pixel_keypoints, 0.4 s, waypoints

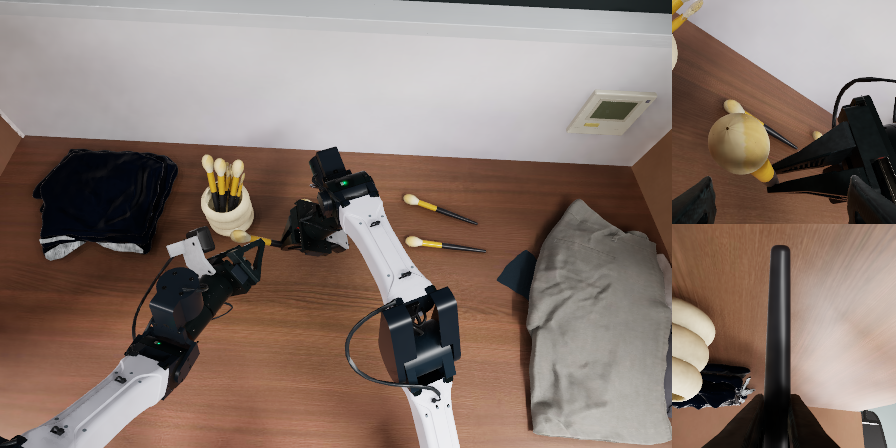R -95 39 856, -64 40 66, 14 90 -40, 12. L -160 45 784, 42 -63 66, 71 -22 -67, 63. Camera 903, 2 -47 -88

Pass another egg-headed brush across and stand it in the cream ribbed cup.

R491487469450514468451528474 L382592516435515512407530517
